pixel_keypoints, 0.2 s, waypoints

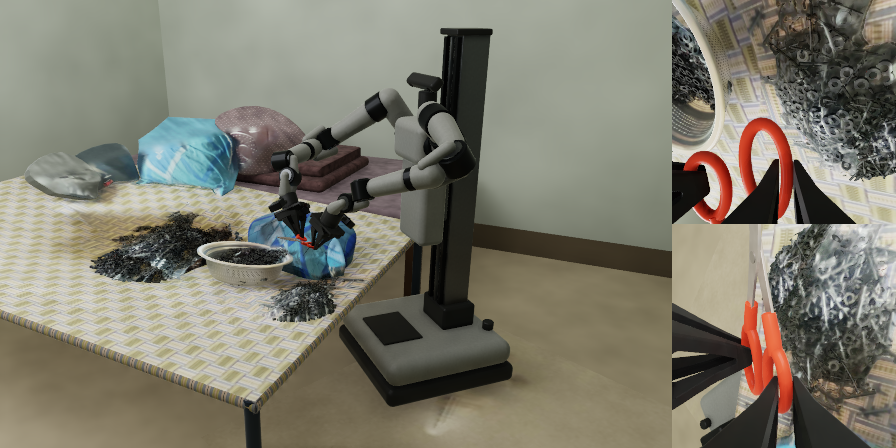R -112 35 1833, 30 92 -24, -85 37 37, 9. L -63 66 1808, -45 78 44, 62 63 -48, 9. Camera 850, 0 -94 -34

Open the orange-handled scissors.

R452463498466514501461518499 L497486500481536501478530498
